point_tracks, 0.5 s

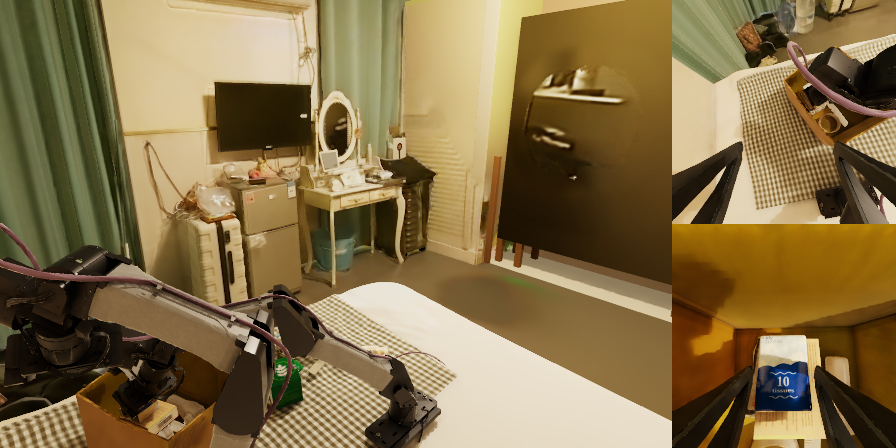R -443 403 917, -47 71 52, 48 -29 83, 61. L -414 218 634, -40 56 73, 86 -3 50, 89. Camera 772, 0 -95 -32
0: (152.2, 375.3, 0.854)
1: (123.3, 415.0, 0.883)
2: (154.8, 391.4, 0.950)
10: (64.3, 336.6, 0.547)
11: (110.7, 357.0, 0.662)
12: (26.9, 371.3, 0.606)

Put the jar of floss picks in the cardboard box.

0: (155.0, 349.0, 0.835)
1: (118.1, 387.6, 0.858)
2: (151.6, 366.4, 0.929)
10: (64.5, 336.5, 0.547)
11: (111.0, 356.8, 0.662)
12: (27.1, 371.2, 0.607)
